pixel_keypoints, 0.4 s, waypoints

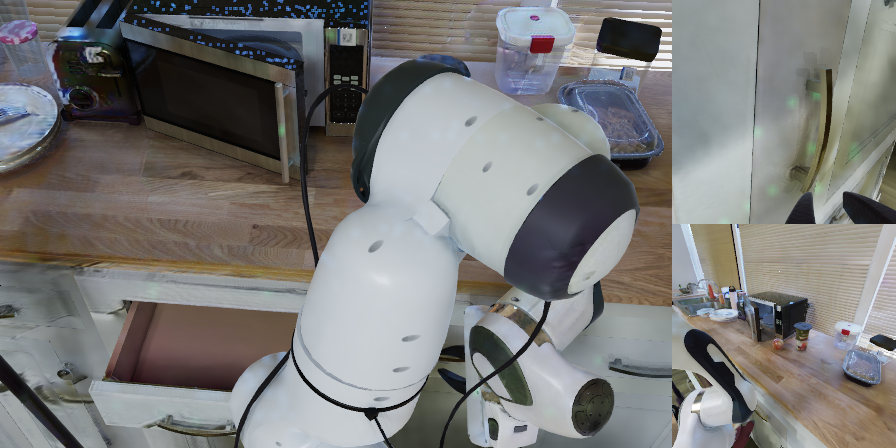R 179 227 1078, -35 4 94, 3 100 -4, 24. Camera 833, 0 -69 -72

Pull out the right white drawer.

R656738506618694506617729508
